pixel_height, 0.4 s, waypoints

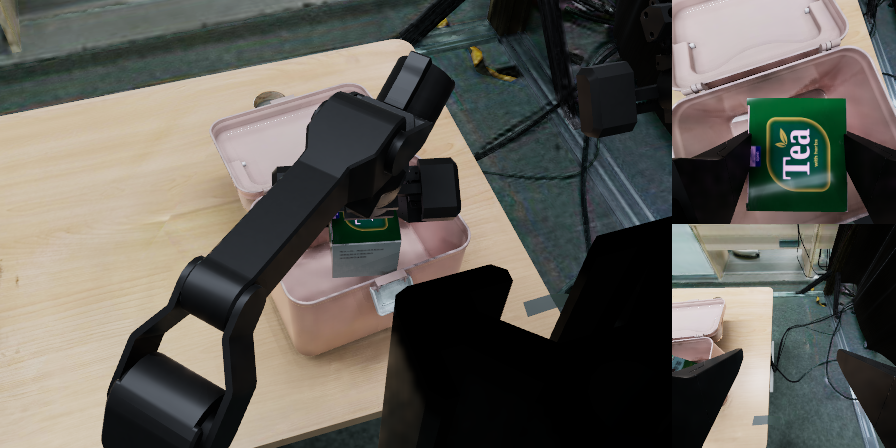R 294 515 570, -20 64 74, 97 1 26, 86. L 28 655 526, -4 89 46, 100 0 7, 63. Camera 795, 0 79 61, 100 0 0

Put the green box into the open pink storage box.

R633086279 L360228089490501499490
